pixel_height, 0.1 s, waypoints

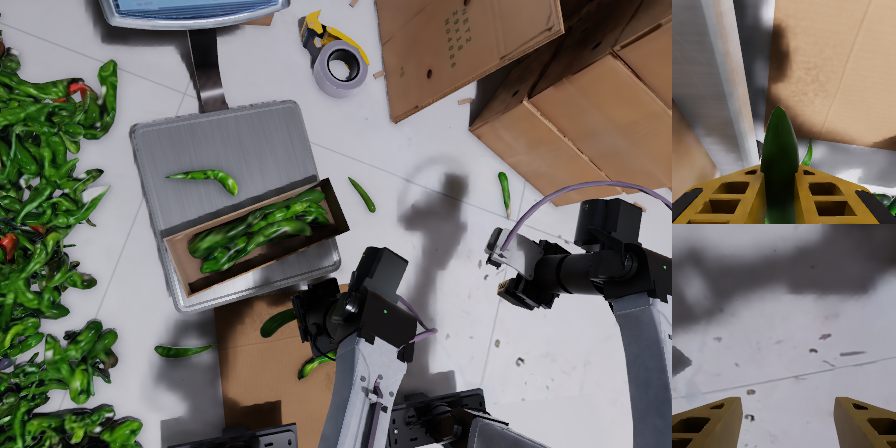R 474 624 -5, -1 100 0, 50 1 87, 44. L 119 682 -67, -24 97 0, 27 6 -96, 11. Camera 851, 25 96 11, 97 -25 0

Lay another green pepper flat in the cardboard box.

R511274228500499501501 L310304213503493488494
